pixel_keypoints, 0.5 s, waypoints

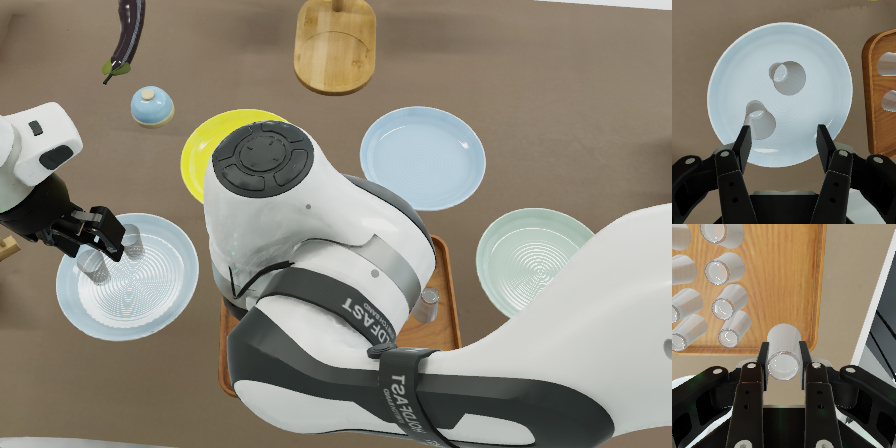R -82 119 764, -9 47 88, 5 88 -47, 26. L -295 32 840, 24 46 85, 95 8 -30, 61. Camera 850, 2 -49 -87

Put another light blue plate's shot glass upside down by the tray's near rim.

R410591514420644504419670520 L199478499286554501225545498
